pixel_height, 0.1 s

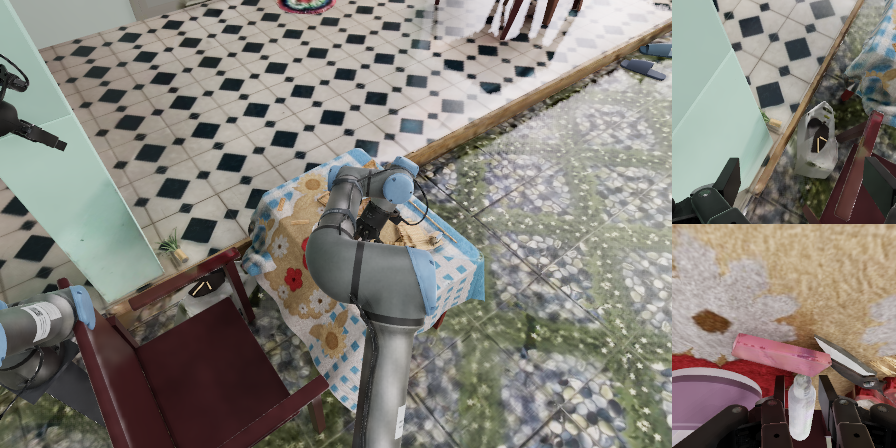R 49 1067 734, -47 77 -44, 68 0 -74, 27. L -670 670 779, 22 87 43, 90 -1 -43, 88. Camera 1087, 0 78 62, 100 0 0

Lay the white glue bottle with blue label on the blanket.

R353252028500500500499
